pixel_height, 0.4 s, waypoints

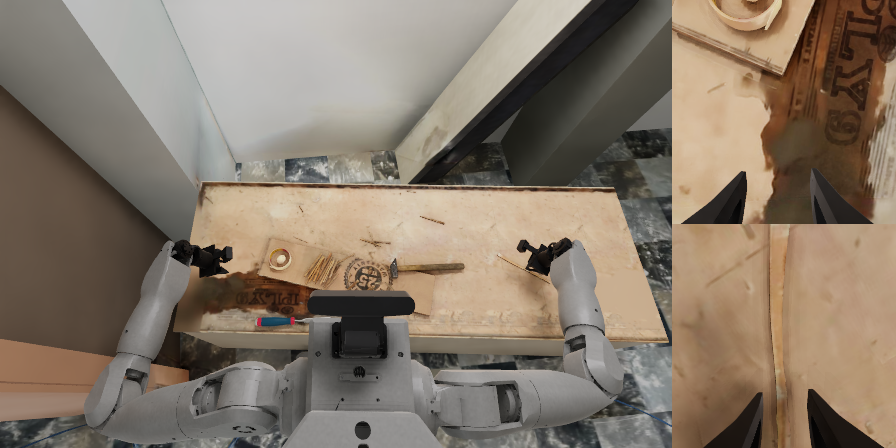R 730 1336 451, -12 99 9, 56 -1 83, 27. L -419 1233 416, 42 91 6, 15 -1 -99, 39. Camera 1378, -1 90 43, 100 1 0

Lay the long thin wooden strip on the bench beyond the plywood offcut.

R524269010497489496501 L225267145500500500502
